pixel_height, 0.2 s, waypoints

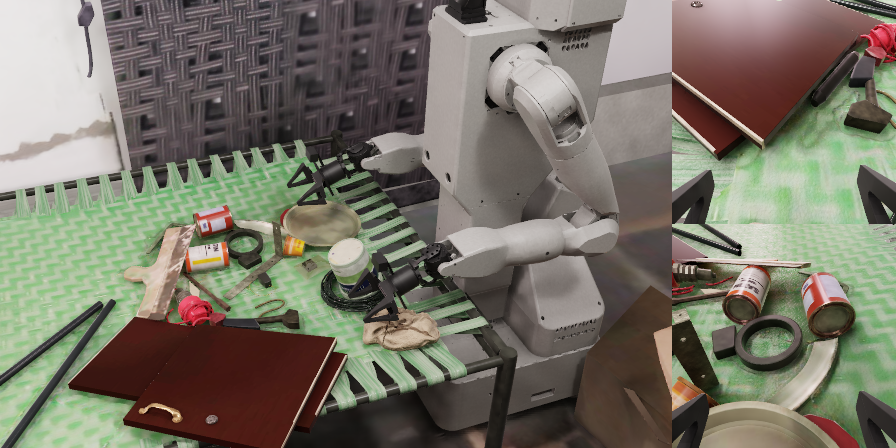R -111 1186 1886, -87 38 -31, -34 -2 94, 89. L 57 1203 1420, -86 40 -32, -35 0 94, 89. Camera 1314, 0 56 83, 100 0 0

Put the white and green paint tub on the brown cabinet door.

L370293132505513493500
